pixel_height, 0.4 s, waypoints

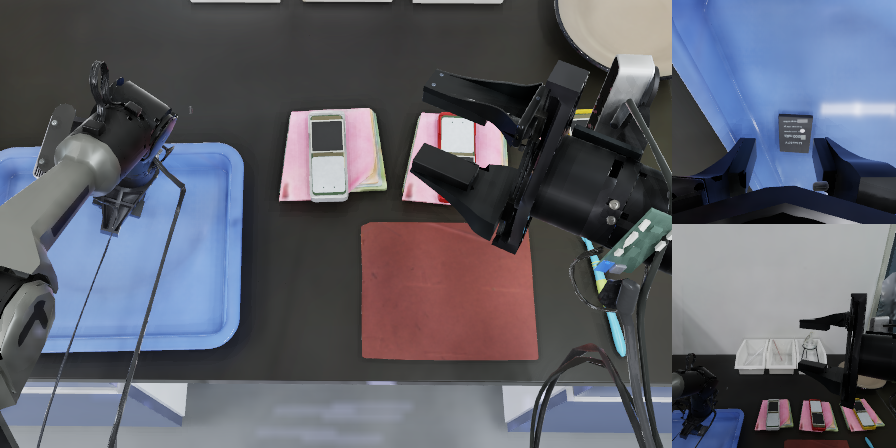R 66 435 246, -87 9 48, 3 -97 23, 57. L -262 803 382, -31 94 15, -20 9 -98, 48. Camera 854, -1 93 38, 100 1 0

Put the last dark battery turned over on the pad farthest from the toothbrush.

R431129418497497503499 L125185048499500501499
